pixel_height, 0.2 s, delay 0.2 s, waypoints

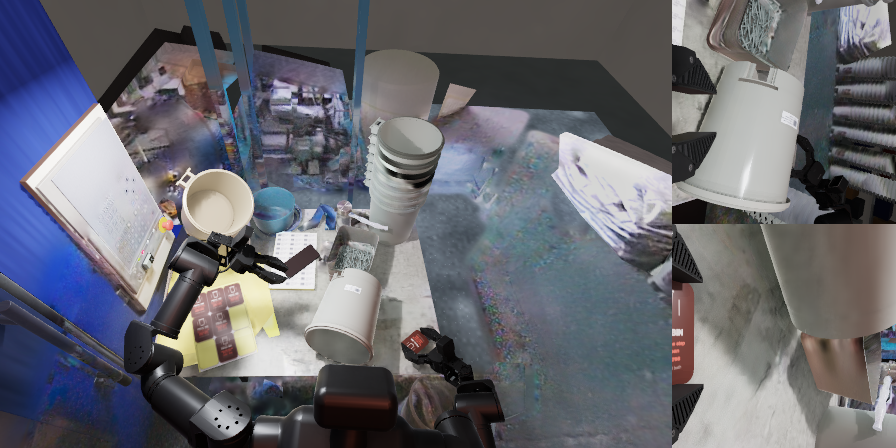R 304 1222 474, -51 52 69, 80 -1 60, 91. L -155 976 589, 81 58 -3, 4 -11 -99, 36. Camera 1256, 2 77 64, 100 -2 0

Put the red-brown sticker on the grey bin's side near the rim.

R410333073500500501495 L283274281500500500501
